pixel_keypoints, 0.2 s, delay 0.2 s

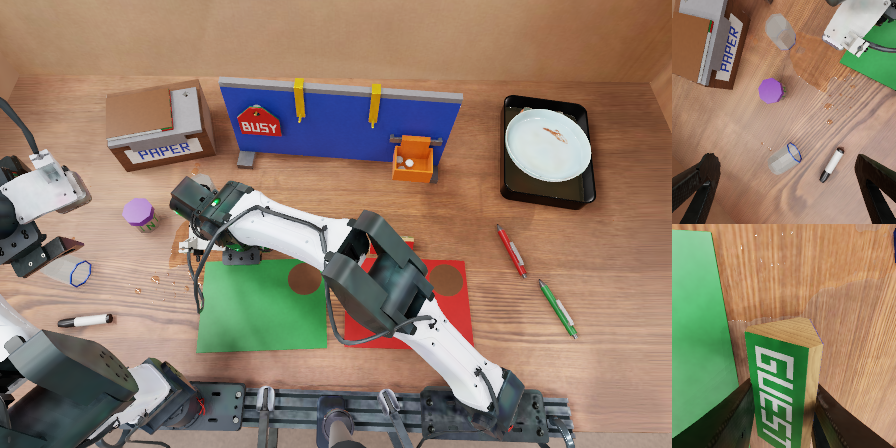R -171 37 837, -4 16 99, -1 -99 16, 36. L -387 -9 595, 13 0 99, 52 85 -7, 94. Camera 799, 1 -45 -89

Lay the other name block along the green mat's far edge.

R403519507414539510414523503 L144487509245544505206438508
